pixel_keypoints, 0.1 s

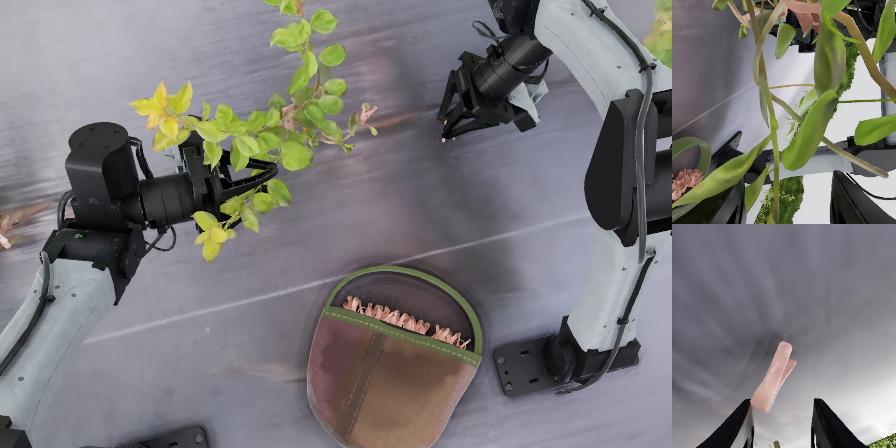R 166 -148 830, -46 46 76, 9 87 -48, 30. L -86 -51 682, 93 -21 29, 14 -53 -84, 44. Camera 828, 0 -16 -99

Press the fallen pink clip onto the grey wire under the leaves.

R667255502608318503615361499 L330466503431409502429459507
